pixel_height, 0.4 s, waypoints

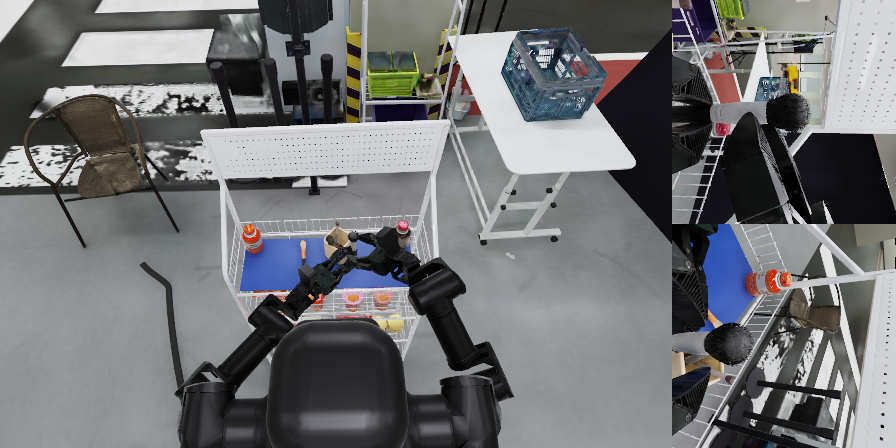R 33 1035 640, -65 42 63, 70 0 72, 50. L 32 1081 641, 70 -1 71, 71 -1 -70, 13. Camera 1277, -2 82 57, 100 2 0

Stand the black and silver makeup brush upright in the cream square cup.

R353244239500500500450 L353251196500500500487
